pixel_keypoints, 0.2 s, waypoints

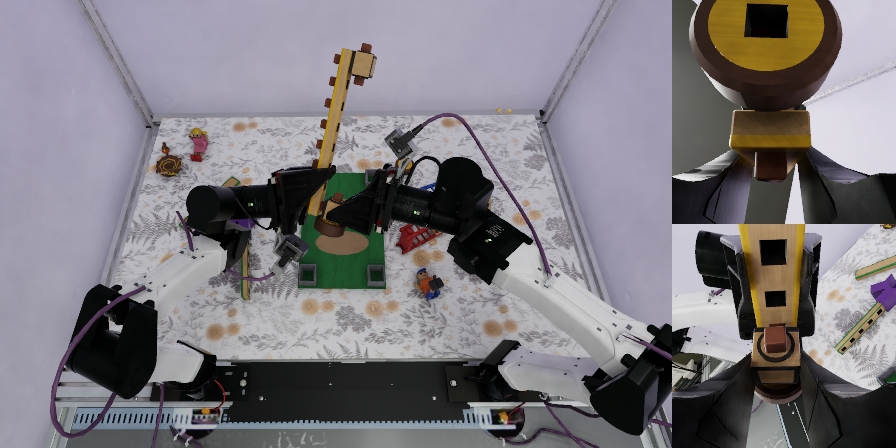R 3 -23 699, -94 -25 22, 28 -26 92, 31. L -15 -76 690, 97 -4 -24, 22 -27 94, 31. Camera 944, -1 -51 -86

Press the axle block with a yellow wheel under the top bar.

R573505497498480516502477475 L421437495492428473489431516
